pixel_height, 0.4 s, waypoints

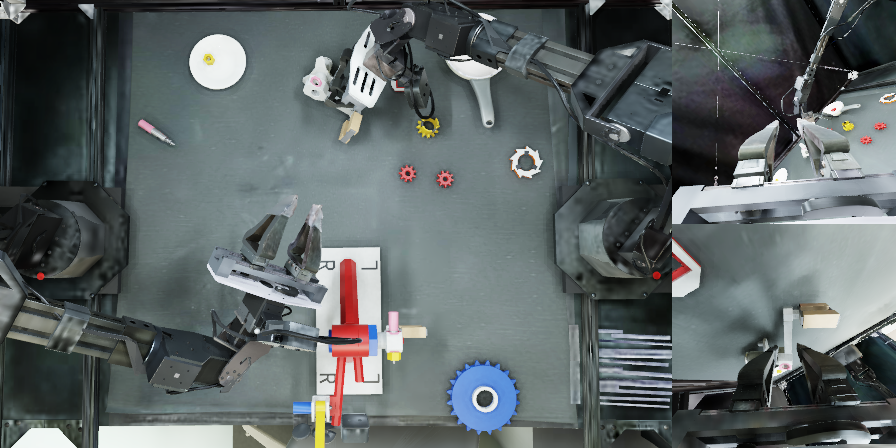R -14 792 270, -52 83 -22, -25 -40 -88, 28. L -45 560 53, 48 -17 86, 74 61 -29, 27. Camera 832, -1 100 6, 100 1 0

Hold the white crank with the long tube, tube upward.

R332100028499499498499 L303207272500500500501
